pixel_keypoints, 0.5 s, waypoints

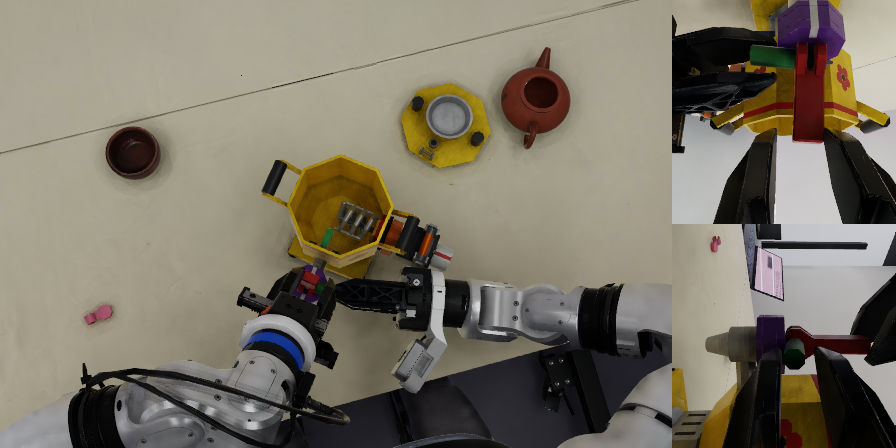R 2 70 717, -100 -9 -1, 3 -20 -98, 18. L -22 55 669, 27 -50 82, -93 -37 8, 25. Camera 833, 0 -21 -98

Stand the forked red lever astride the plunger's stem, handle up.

R639620493521605492523600497 L422731478445589483486613484
